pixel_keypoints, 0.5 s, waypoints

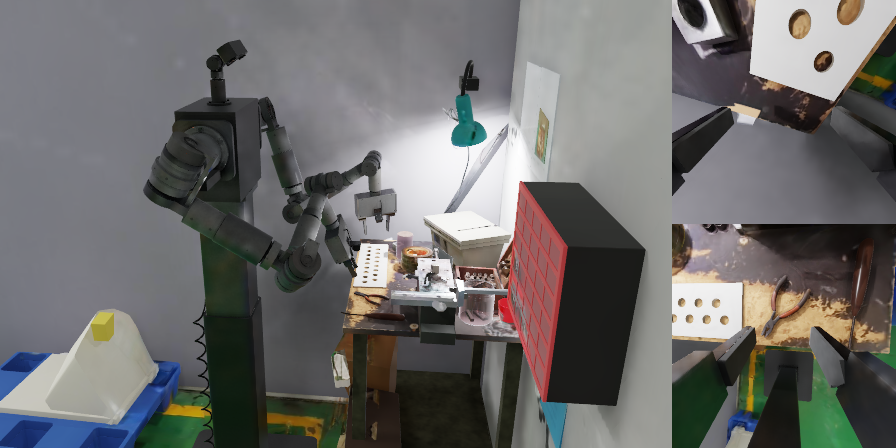R 55 138 1842, 41 83 38, -6 44 -89, 44. L 155 21 2296, 6 85 52, -98 16 -15, 80. Camera 871, 0 -94 -34

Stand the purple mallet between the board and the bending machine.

R502519500518560498517574502 L544466482548518444567502468
